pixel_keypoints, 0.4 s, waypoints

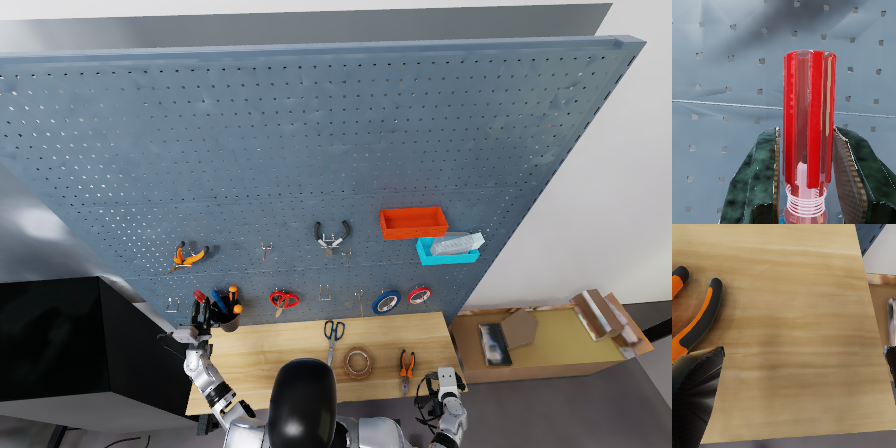R 350 501 945, 12 -17 98, 98 -16 -15, 82. L -391 227 835, -3 -97 26, 100 -4 -6, 23. Camera 1145, -1 -66 -75

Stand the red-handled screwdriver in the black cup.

L370687536376624533370623531
